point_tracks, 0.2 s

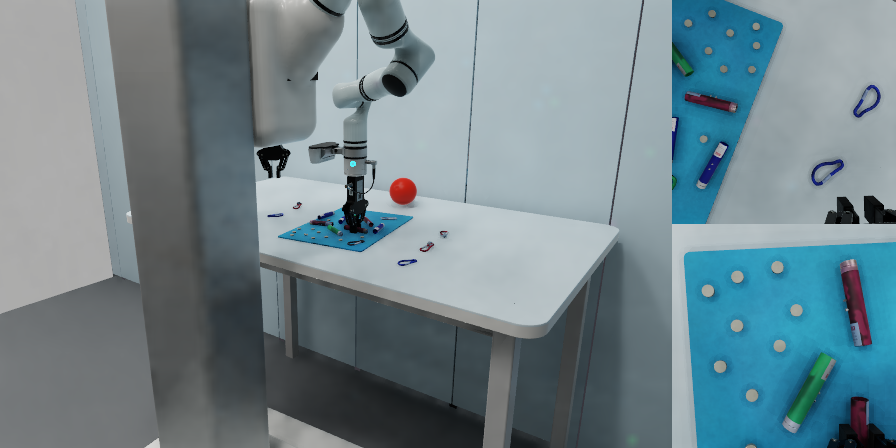R 49 10 1299, 1 96 28, 56 -24 80, 12. L -171 -140 1431, 0 96 28, -99 -3 12, 16. Camera 390, -1 -96 -28
0: (355.7, 181.2, 1.266)
1: (352.1, 229.5, 1.287)
2: (358.8, 226.4, 1.312)
10: (272.8, 130.1, 1.398)
11: (268.2, 173.6, 1.433)
12: (280.8, 173.9, 1.429)

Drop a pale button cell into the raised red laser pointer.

0: (355.9, 176.6, 1.260)
1: (353.4, 224.4, 1.288)
2: (357.5, 222.4, 1.304)
10: (275.6, 131.9, 1.388)
11: (271.0, 175.7, 1.424)
12: (283.5, 175.9, 1.420)
